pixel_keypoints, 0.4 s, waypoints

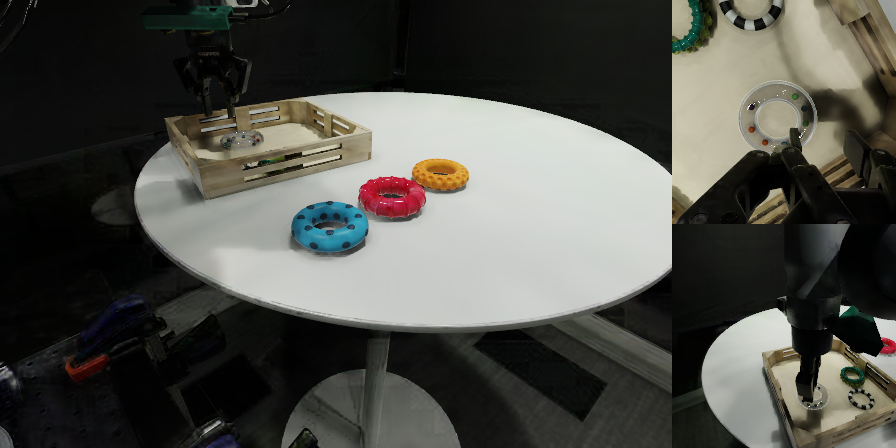R -221 -215 743, 1 86 51, -99 -7 13, 42. Camera 274, -2 -85 -53

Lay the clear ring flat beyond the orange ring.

R380274535404371534377370534
